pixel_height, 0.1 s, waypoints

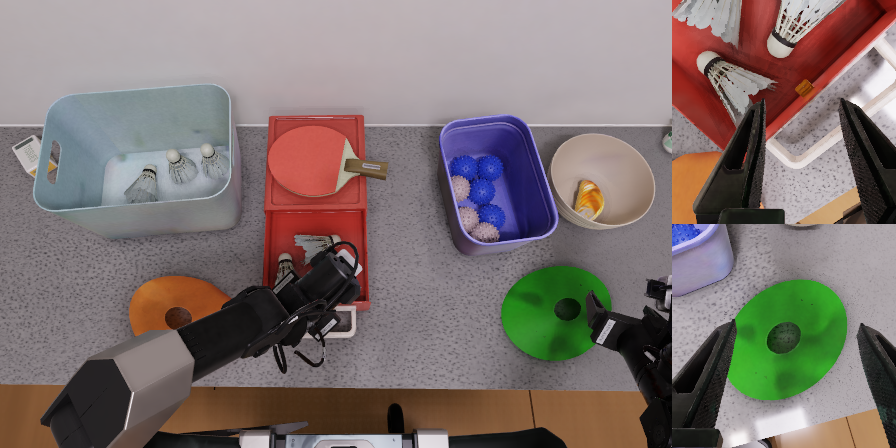R 409 664 127, 20 67 71, 96 0 -27, 74. L -39 753 159, 14 92 36, 70 16 -70, 49. Camera 873, 0 93 36, 100 0 0

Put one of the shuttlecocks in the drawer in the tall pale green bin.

R621306210501500500501 L315257152521501496512
